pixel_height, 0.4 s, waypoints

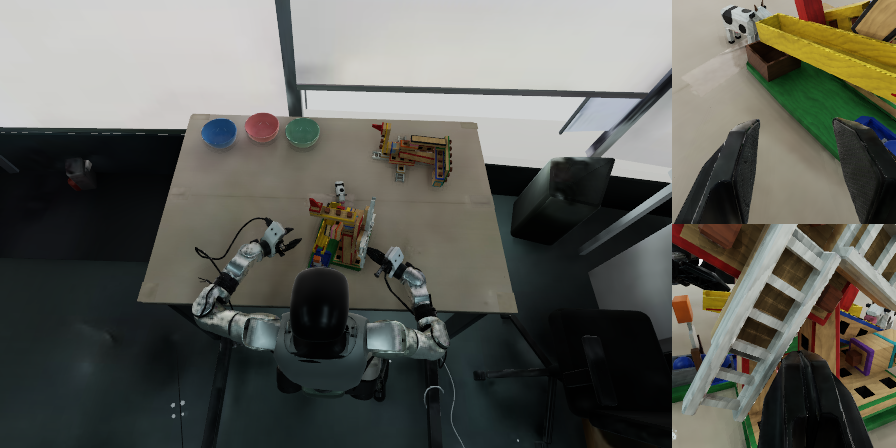R 117 1034 474, -81 0 59, 59 1 81, 0. L -107 1039 527, 73 35 58, 62 -1 -78, 41. Camera 1139, 2 88 48, 100 -2 0

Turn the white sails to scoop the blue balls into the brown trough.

R369251105500499500500 L295235100500500500501
